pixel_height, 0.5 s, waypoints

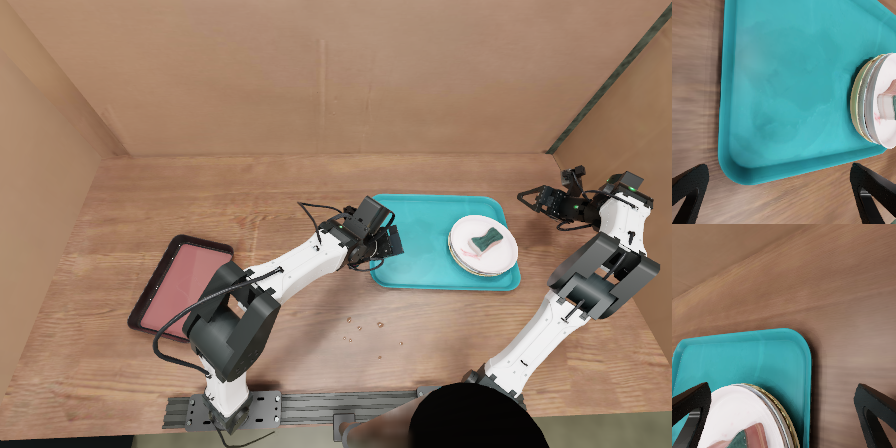R 540 731 491, -46 65 61, 84 55 5, 93. L 119 728 343, 48 83 30, 85 -52 7, 93. Camera 847, 1 87 50, 100 -1 0

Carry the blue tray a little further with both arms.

R521207083493504499431 L373252092494511499430
